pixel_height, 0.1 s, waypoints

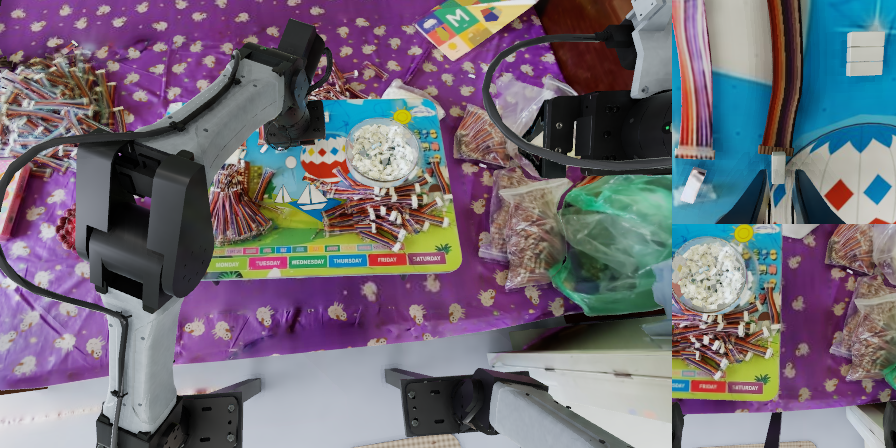R 256 311 204, -5 89 46, 100 1 7, 98. L -47 587 382, 10 96 25, 99 -12 6, 14. Camera 612, 3 94 34, 100 -3 0

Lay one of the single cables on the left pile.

R574142301 L293122082497489499499
